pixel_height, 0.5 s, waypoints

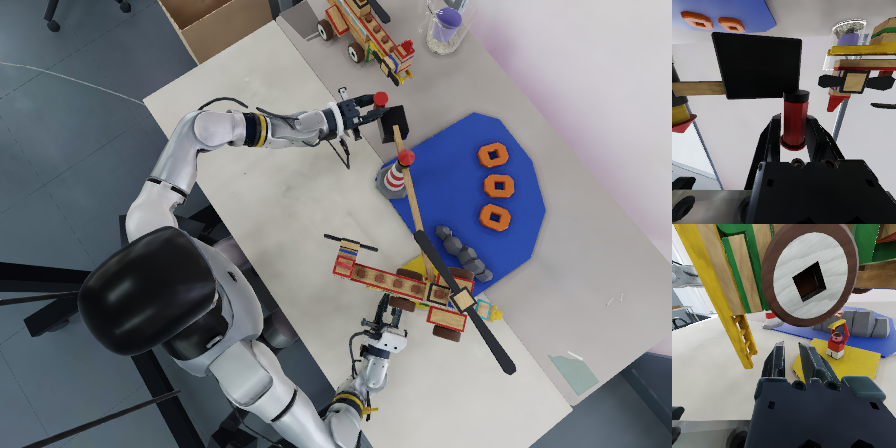R 117 827 4, 29 1 96, 95 16 -28, 15. L 91 731 388, 92 12 37, -37 1 93, 22. Camera 900, 0 98 19, 100 0 0

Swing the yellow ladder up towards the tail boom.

R394287072500499500501 L381104169500500500478
